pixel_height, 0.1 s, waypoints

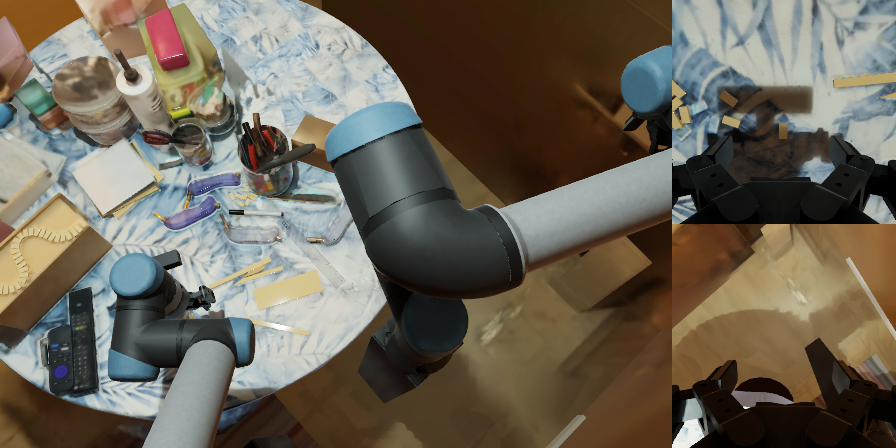R 521 768 446, 0 100 0, 4 0 -100, 85. L -316 1056 223, 0 100 0, 94 0 35, 85. Camera 1106, 0 93 37, 100 0 0

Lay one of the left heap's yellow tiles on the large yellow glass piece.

R637151338500500500500 L185313050500500500496
